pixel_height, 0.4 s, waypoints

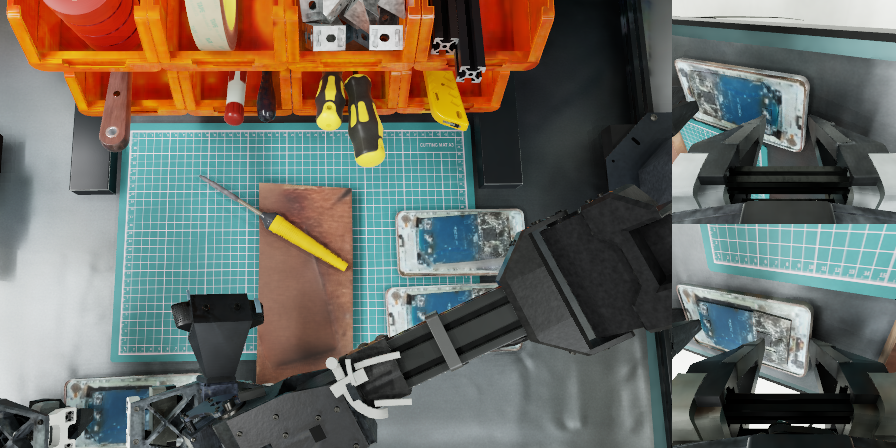R -144 662 -92, -41 91 -2, 91 41 4, 40. L -281 668 -104, 42 91 2, -91 42 -5, 39. Camera 689, 3 98 18, 100 -3 0

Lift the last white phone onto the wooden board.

R185408071501500499501 L071421052499499499499
